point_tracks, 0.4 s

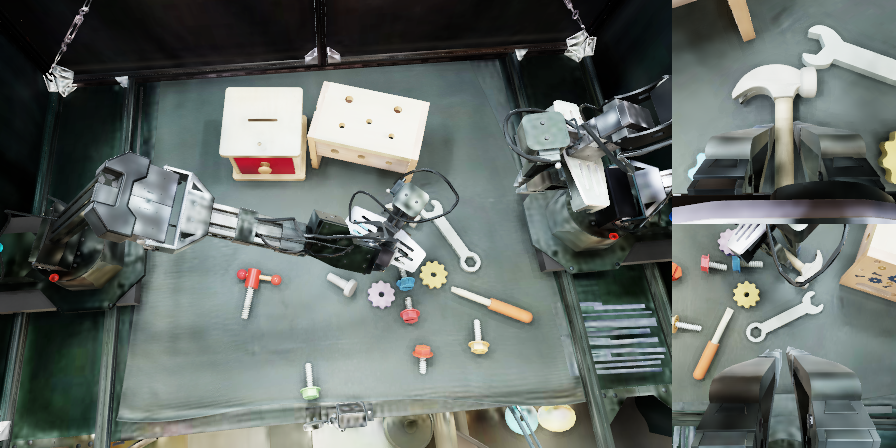R 280 -57 646, -41 34 84, -8 -94 34, 3. L 114 15 852, 34 -17 93, 80 56 -19, 15. Camera 825, 0 -33 -94
0: (596.6, 146.8, 0.545)
1: (524.3, 193.1, 0.642)
2: (520.8, 179.1, 0.650)
10: (378.3, 244.7, 0.741)
11: (400.8, 236.9, 0.848)
12: (386.0, 226.8, 0.855)

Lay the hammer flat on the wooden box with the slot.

0: (596.6, 146.9, 0.545)
1: (524.2, 193.0, 0.642)
2: (520.9, 179.4, 0.650)
10: (378.8, 243.4, 0.734)
11: (398.3, 233.5, 0.843)
12: (389.8, 227.8, 0.847)
